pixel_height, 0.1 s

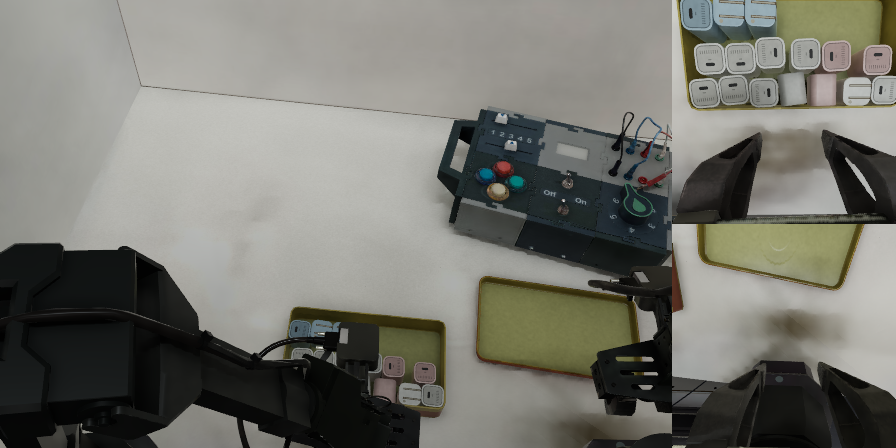R 342 677 215, 0 100 0, 100 0 1, 52. L 24 770 221, 4 95 29, 99 -1 -11, 61. Camera 820, 0 82 57, 100 0 0

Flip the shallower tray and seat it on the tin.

R637406143500500500499 L353417036500499501501
